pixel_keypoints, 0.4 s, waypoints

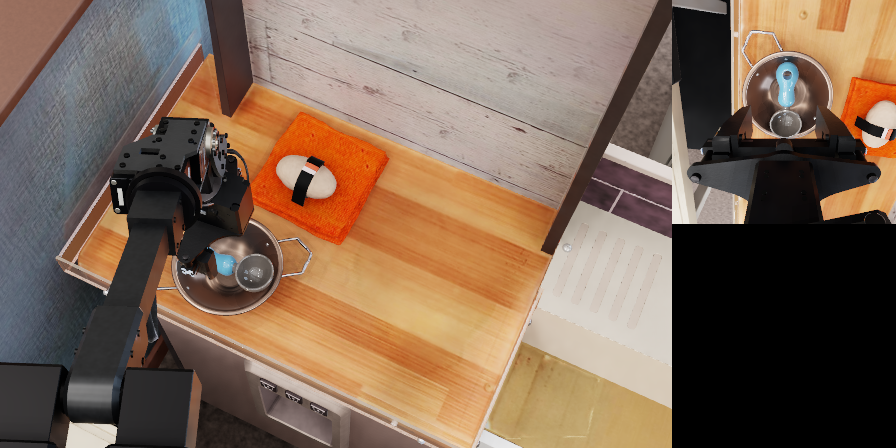R -104 11 843, 0 44 90, 34 -85 41, 55. Camera 861, 0 -42 -91

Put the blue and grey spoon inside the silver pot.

R363417498362576498398460500
